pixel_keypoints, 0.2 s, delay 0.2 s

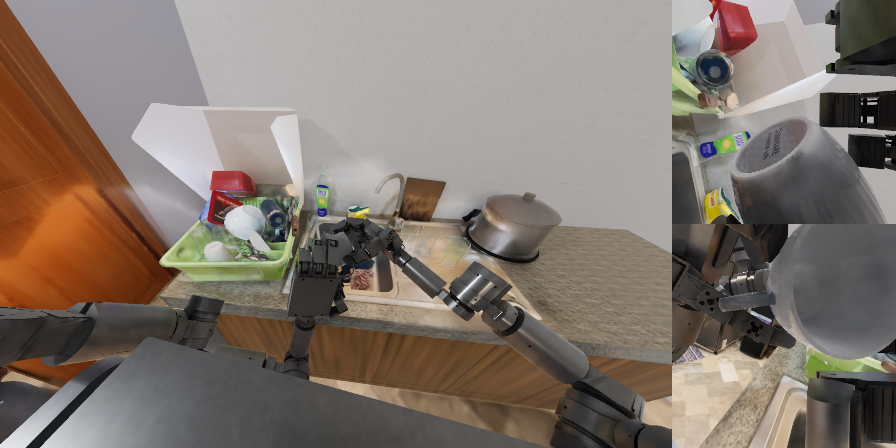R 22 76 524, -90 42 -13, 27 29 -92, 73, tips -58 -53 144, -85 -144 146, -56 -154 142, -6 -90 64. L -35 73 503, 3 -42 91, -20 -89 -40, 86, tips -63 39 148, -64 135 124, -27 121 112, -11 105 33. Base. Head 12 36. Camera 599, 0 -81 -59

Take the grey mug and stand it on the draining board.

R545512499506536456510545546t500500500i500500500m500500500r500500500 L482587502481505487493572516t501507499i476547504m459590511r500500500 B500500500 E500500
